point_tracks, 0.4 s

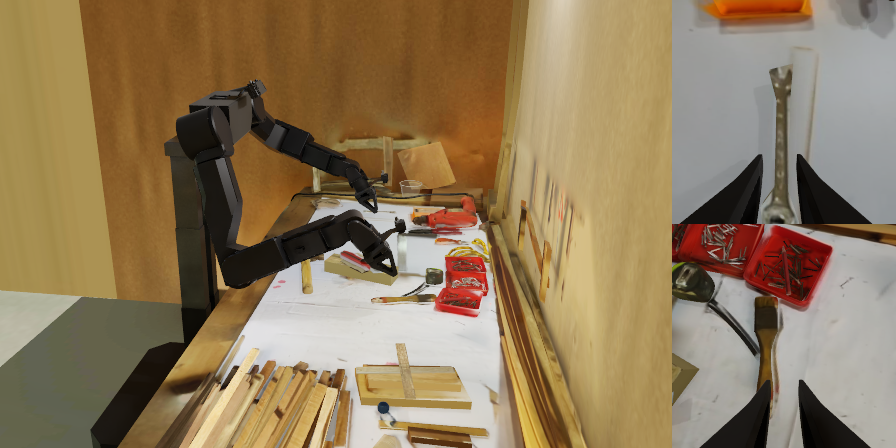R 149 122 1709, 61 73 31, 8 33 -94, 21. L 144 -56 2401, 50 83 25, -10 34 -94, 25. Camera 807, 0 -94 -34
0: (365.3, 237.5, 1.672)
1: (391.2, 267.3, 1.729)
2: (393.7, 273.6, 1.690)
10: (359.0, 181.5, 2.371)
11: (374.5, 210.9, 2.380)
12: (375.0, 207.1, 2.422)

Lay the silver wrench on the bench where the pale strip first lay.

0: (365.4, 237.5, 1.672)
1: (391.2, 267.1, 1.729)
2: (393.8, 273.6, 1.689)
10: (359.1, 183.9, 2.376)
11: (375.0, 212.0, 2.396)
12: (375.2, 210.3, 2.414)
